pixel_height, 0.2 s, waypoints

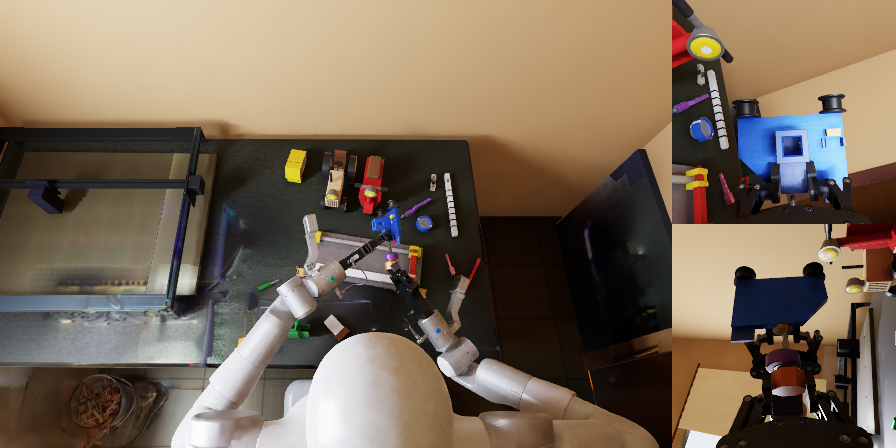R 139 1015 349, -58 -30 76, -22 95 20, 30. L 113 991 426, 79 4 61, 21 -95 -21, 24. Camera 1191, 0 91 42, 100 0 0

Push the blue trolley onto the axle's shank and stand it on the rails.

R395270175500500500470 L384242196500500500476
